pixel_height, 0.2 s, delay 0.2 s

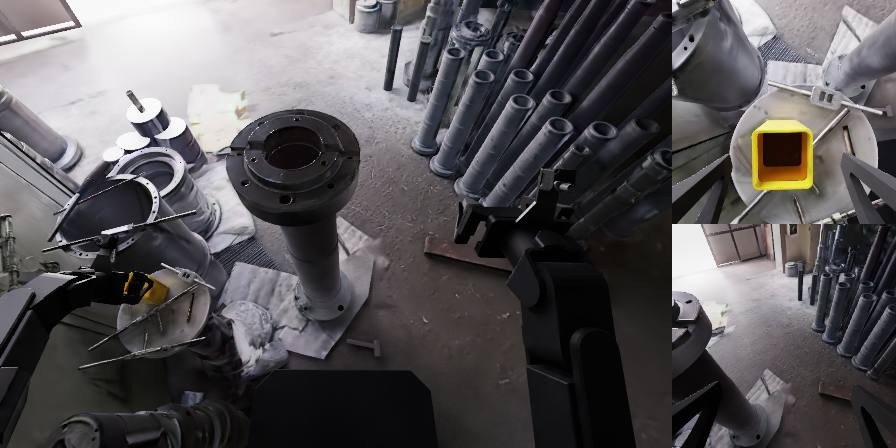R 245 384 262, -1 37 93, 100 4 -1, 99. L -475 668 232, 6 91 41, 99 -1 -13, 86. Base. Camera 784, 0 86 50, 100 0 0

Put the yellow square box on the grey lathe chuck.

L133284099500500502501
